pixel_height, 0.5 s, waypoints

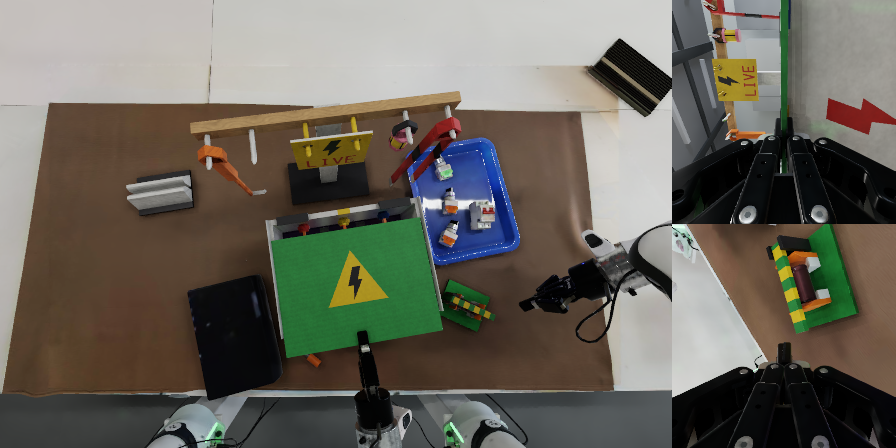R 458 722 -84, -58 68 -45, 52 73 44, 0. L 71 675 -141, -15 0 99, 0 100 0, 6. Camera 866, 2 99 15, 100 -2 0

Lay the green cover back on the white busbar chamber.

R527306143500500500501 L364336191500500500494
